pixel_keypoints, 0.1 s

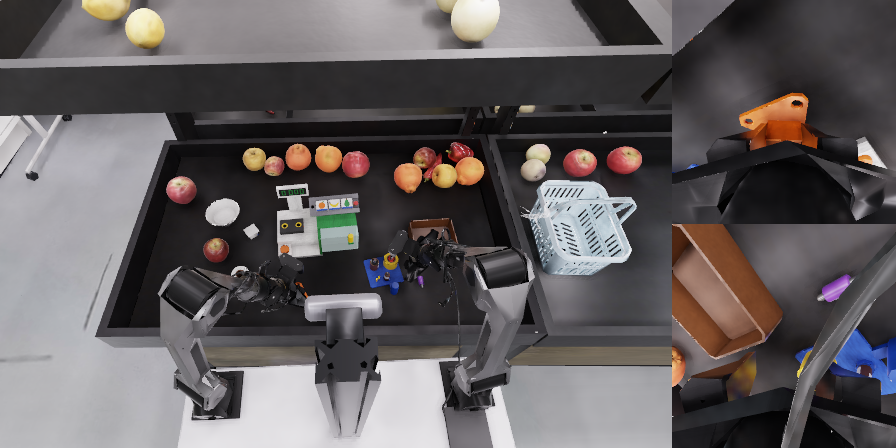R 231 94 1120, -5 8 100, -50 86 -10, 51. L -115 193 1090, 23 20 95, -84 -45 30, 34. Camera 1084, -2 -54 -84

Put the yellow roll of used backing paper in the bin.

R581528495580521496566555491 L434612517447611511453615520
